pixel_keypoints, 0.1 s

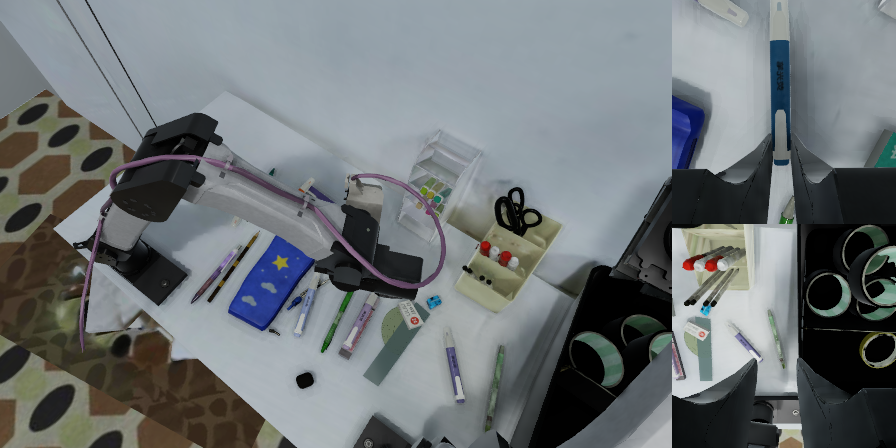R 320 53 428, 29 8 95, 82 49 -29, 30. L 35 55 758, 12 -25 96, 99 14 -8, 13. Camera 717, 0 -49 -87

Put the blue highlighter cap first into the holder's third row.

R858582500772554501825595498 L501537413526521423515522427
